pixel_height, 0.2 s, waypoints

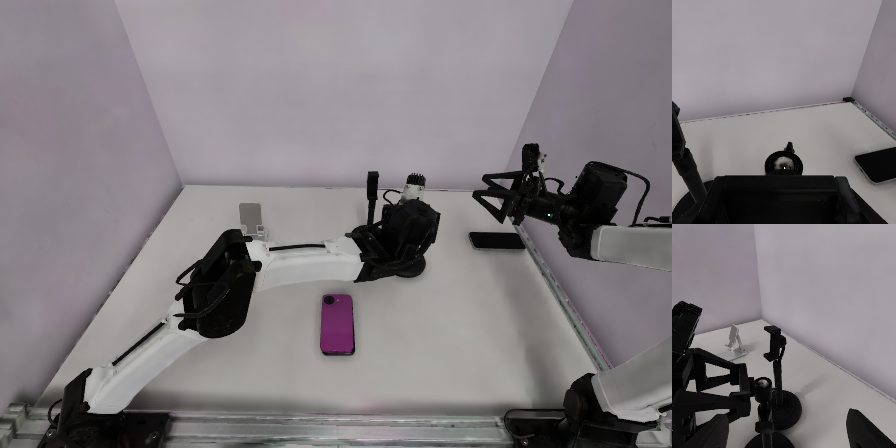R 314 384 560, -82 2 58, 58 3 82, 71. L 178 458 574, 32 17 93, 95 -5 -32, 71. Camera 661, 0 66 75, 100 -1 0

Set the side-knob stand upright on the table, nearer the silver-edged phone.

R473201244502499500499 L409200231502495496486
